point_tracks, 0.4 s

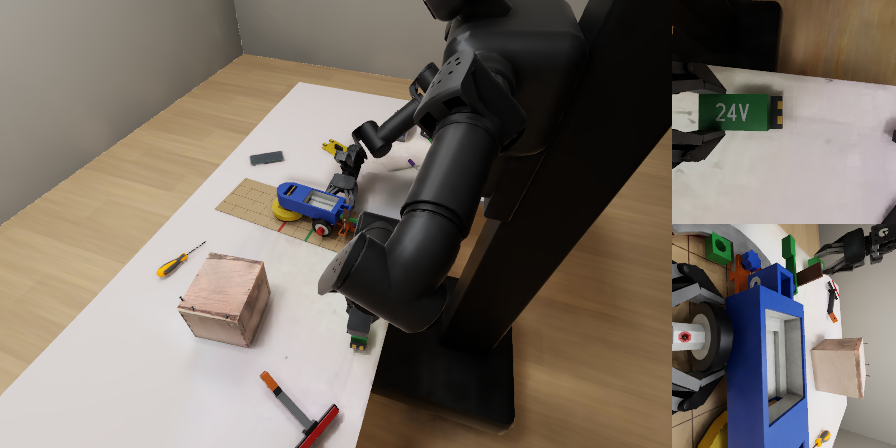R -3 -47 1161, -33 92 -20, -91 -26 31, 72. L 69 231 876, 0 69 72, -98 -16 15, 40. Camera 851, 0 -68 -73
0: (346.7, 178.4, 1.185)
1: (347.7, 213.6, 1.146)
2: (322.8, 206.8, 1.175)
10: (366.3, 288.5, 0.789)
11: (351.6, 312.4, 0.880)
12: (374.8, 317.0, 0.871)

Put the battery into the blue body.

0: (346.7, 178.4, 1.185)
1: (342.1, 212.1, 1.153)
2: (328.2, 208.3, 1.169)
10: (366.0, 282.0, 0.772)
11: (358.6, 308.3, 0.861)
12: (366.5, 309.9, 0.858)
